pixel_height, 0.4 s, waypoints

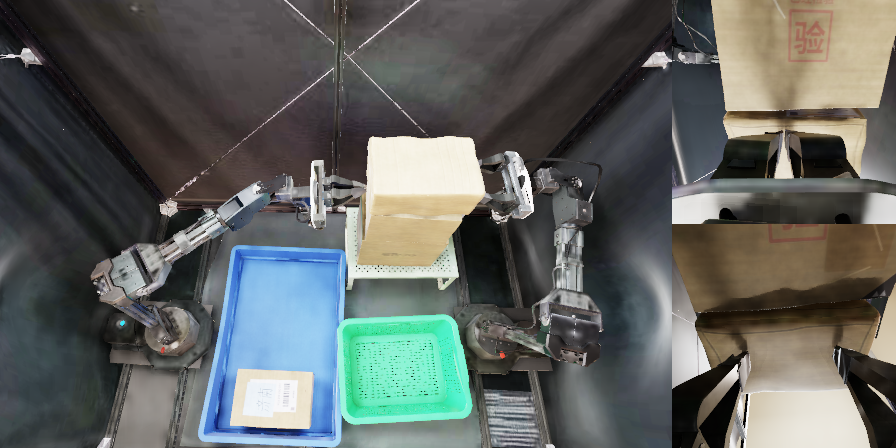R 310 638 413, -99 -10 -2, 2 0 -100, 64. L 66 653 399, 100 -8 3, -3 1 100, 0. Camera 1139, 2 90 44, 100 -2 0

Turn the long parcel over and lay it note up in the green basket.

R479183526511496501500 L367192507510502499500
